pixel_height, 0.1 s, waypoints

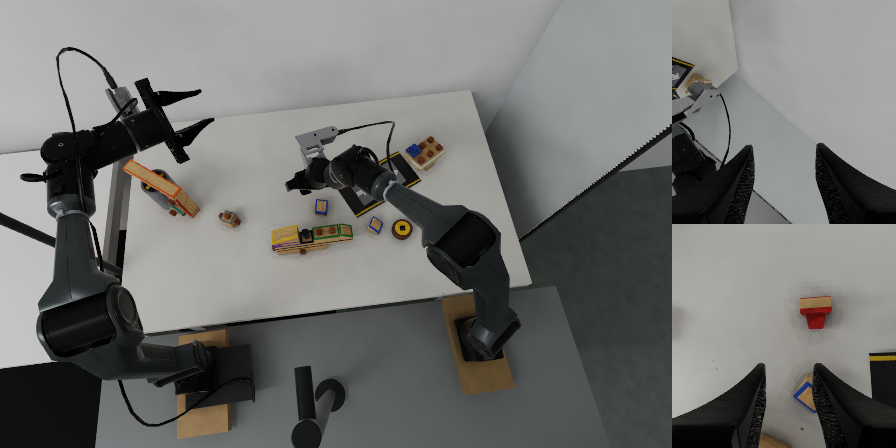R -81 817 427, -31 93 20, 88 20 44, 37. L -255 537 438, 73 24 64, -28 -74 61, 48. Camera 908, -2 93 37, 100 2 0

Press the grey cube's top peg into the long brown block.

R275176120526469515498 L199108370500500500501
